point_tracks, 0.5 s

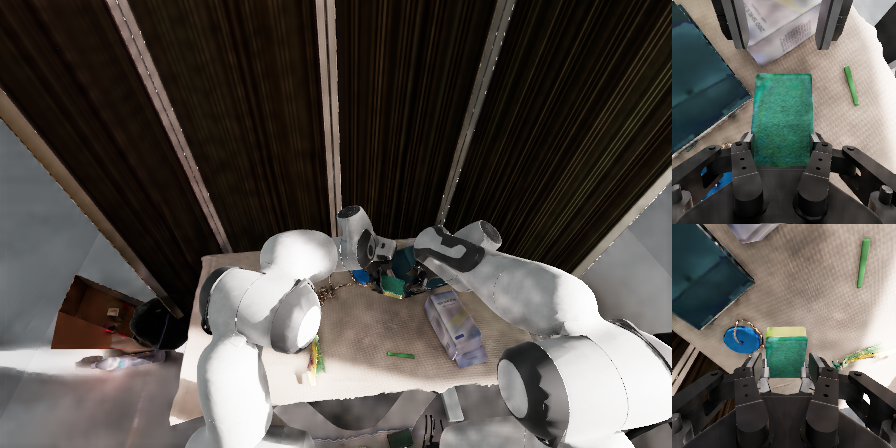R 235 176 1058, -43 48 76, -34 70 -63, 49. L 158 199 1125, 37 72 59, -34 70 -63, 49. Camera 1131, -2 -67 -74
0: (434.8, 265.0, 0.967)
1: (412.1, 271.1, 1.080)
2: (407.8, 288.6, 1.037)
10: (371.8, 260.0, 1.054)
11: (380.3, 291.7, 1.103)
12: (385.4, 275.0, 1.147)

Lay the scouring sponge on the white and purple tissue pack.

0: (426.4, 270.4, 0.996)
1: (406.4, 271.4, 1.121)
2: (399.5, 297.6, 1.056)
10: (371.8, 260.0, 1.053)
11: (381.8, 286.7, 1.114)
12: (383.9, 279.6, 1.133)
